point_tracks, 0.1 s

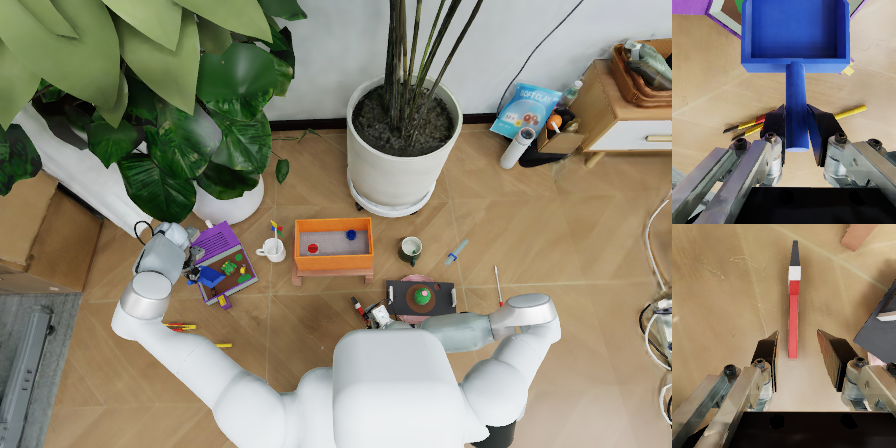R 128 350 1347, -19 8 98, 85 -48 20, 33. L -515 206 1342, -7 56 83, 90 40 -19, 17. Camera 1506, -2 -41 -91
0: (381.4, 326.5, 1.230)
1: (365.1, 324.0, 1.342)
2: (377.3, 316.2, 1.353)
10: (185.3, 265.4, 1.243)
11: (198.3, 283.1, 1.339)
12: (189.9, 278.7, 1.346)

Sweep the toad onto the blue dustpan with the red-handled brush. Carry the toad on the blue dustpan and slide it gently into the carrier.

0: (381.4, 326.5, 1.230)
1: (365.1, 324.1, 1.342)
2: (377.3, 316.2, 1.352)
10: (183.9, 264.5, 1.233)
11: (194.9, 281.3, 1.330)
12: (190.4, 278.9, 1.334)
